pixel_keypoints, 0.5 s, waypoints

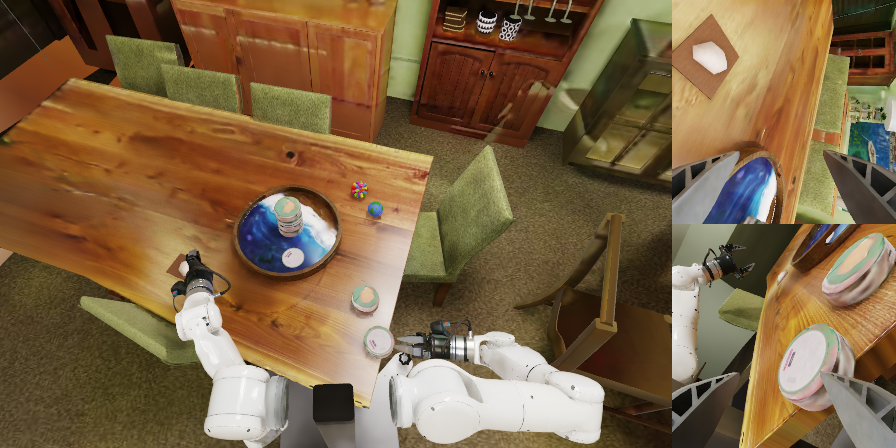R 199 376 1169, -95 1 31, 31 -4 95, 66. L -444 117 1210, -31 -46 83, -17 -84 -52, 68. Camera 1259, -2 -56 -83

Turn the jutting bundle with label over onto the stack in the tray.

R604692546567678537566689533 L366585500360535498371571502
